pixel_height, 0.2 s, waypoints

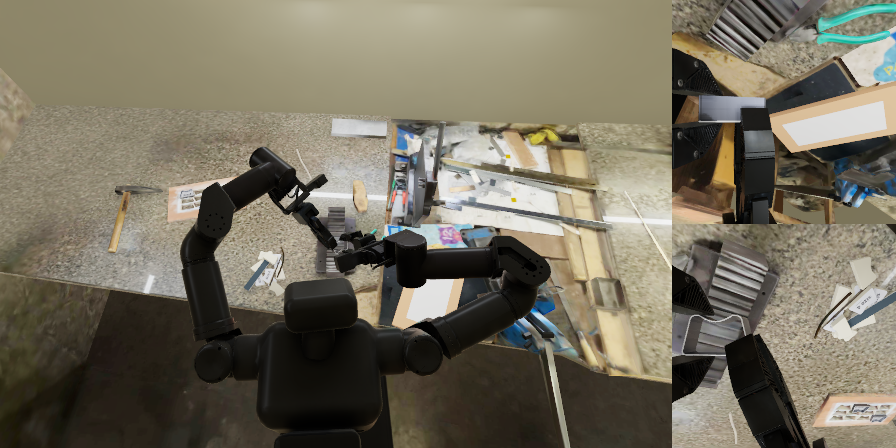R 10 1081 504, -45 77 46, -23 -60 77, 36. L -38 1068 500, 58 64 -51, 45 -77 -46, 24. Camera 1289, -2 88 47, 100 2 0

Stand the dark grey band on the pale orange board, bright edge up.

R345245208500500500491 L331245221500500500494
